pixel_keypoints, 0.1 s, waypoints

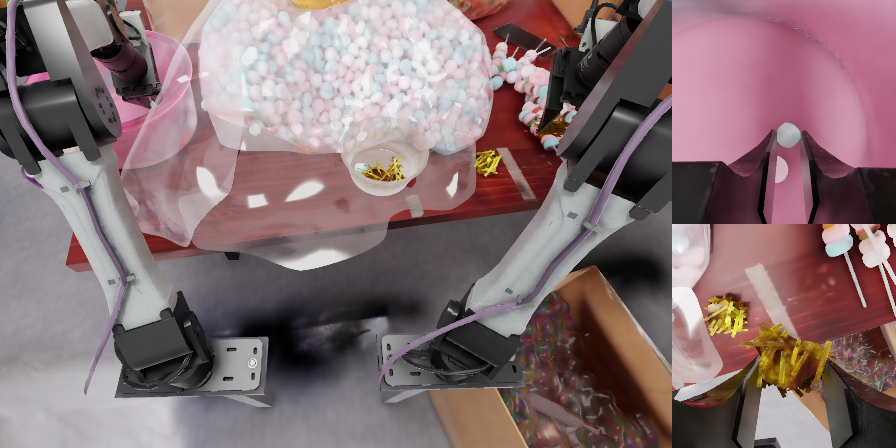R 379 -169 608, 6 20 98, 97 21 -10, 47. L -380 -257 744, -14 -5 99, 97 -18 13, 19. Camera 564, 1 -50 -87

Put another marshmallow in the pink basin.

R769292500702348499739358501 L294293518333317517304324514
